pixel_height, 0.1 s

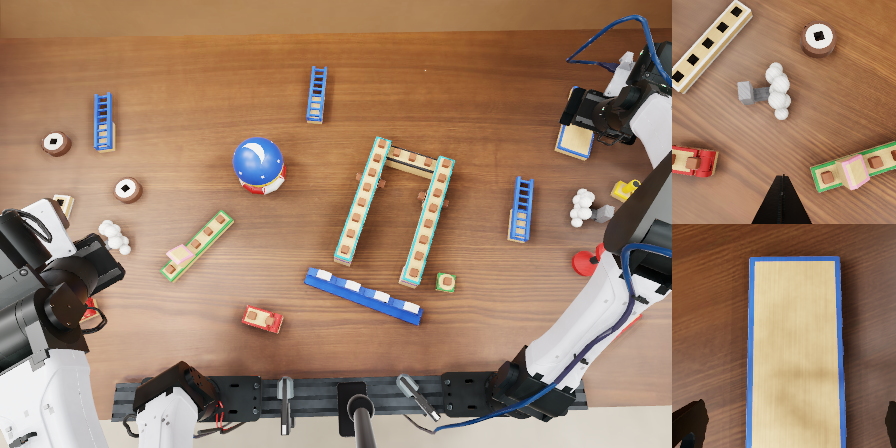R 504 723 451, 19 86 47, 93 0 -37, 88. L -351 587 136, -31 82 48, 85 1 53, 0. Camera 780, 0 95 30, 100 0 0

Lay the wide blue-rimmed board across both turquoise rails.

R589119056500500500500 L090264189500498499500
